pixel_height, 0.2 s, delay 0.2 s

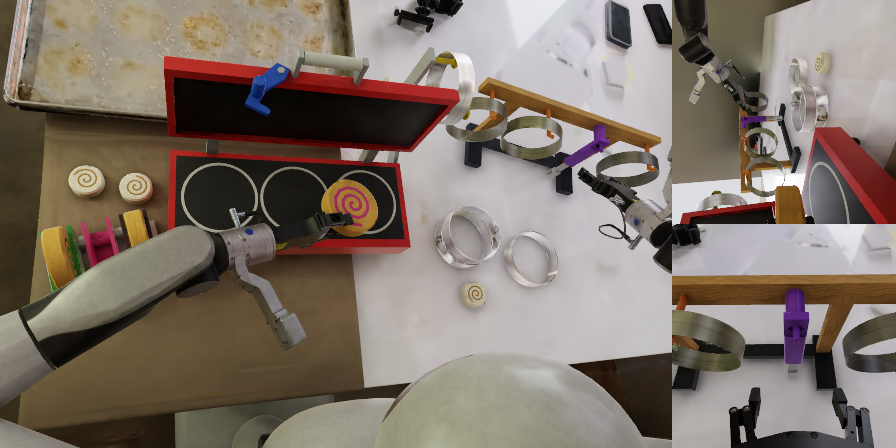R 784 686 399, 12 62 78, 99 0 -15, 69. L 217 692 243, 91 23 35, -18 97 -16, 27. Camera 864, 28 91 32, 96 -29 0

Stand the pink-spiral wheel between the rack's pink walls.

R599179178500500500501 L251200175507471527473
